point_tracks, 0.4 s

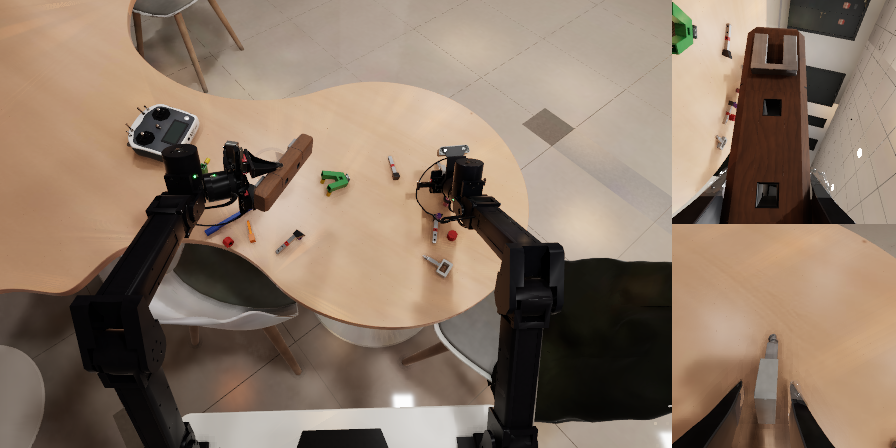R 292 -134 1033, -3 -44 90, 100 -2 2, 31. L -123 -100 794, 92 -22 34, 13 -63 -76, 52. Camera 877, -1 -48 -88
0: (457.3, 190.6, 0.925)
1: (434.1, 174.9, 1.032)
2: (452.5, 174.6, 1.033)
10: (218.7, 186.9, 0.753)
11: (277.5, 163.5, 0.766)
12: (276.9, 188.6, 0.821)

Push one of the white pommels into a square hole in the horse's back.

0: (457.2, 190.2, 0.927)
1: (434.9, 174.5, 1.034)
2: (452.1, 174.2, 1.035)
10: (218.8, 187.0, 0.753)
11: (277.5, 165.7, 0.771)
12: (277.1, 186.8, 0.817)
